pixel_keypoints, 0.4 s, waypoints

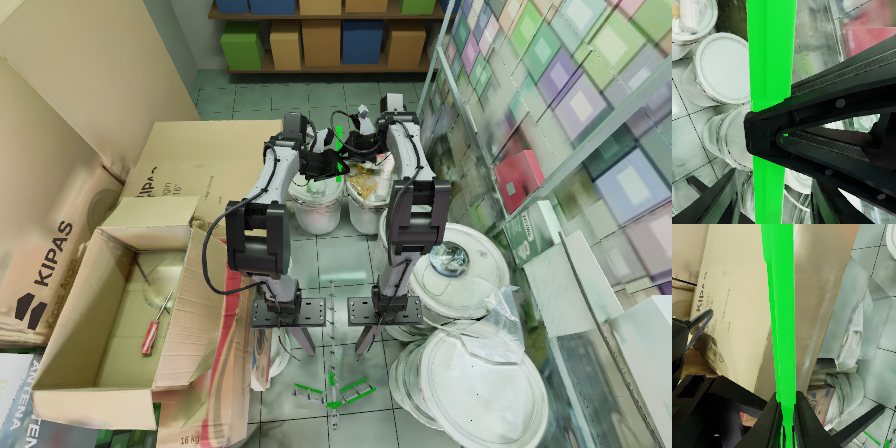R 13 -195 824, -74 8 66, 67 6 74, 9. L 12 -151 827, 69 5 72, 72 -8 -69, 42. Camera 994, 1 -49 -87

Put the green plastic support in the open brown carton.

R539381499502397504507398496 L472408502506421519501422484
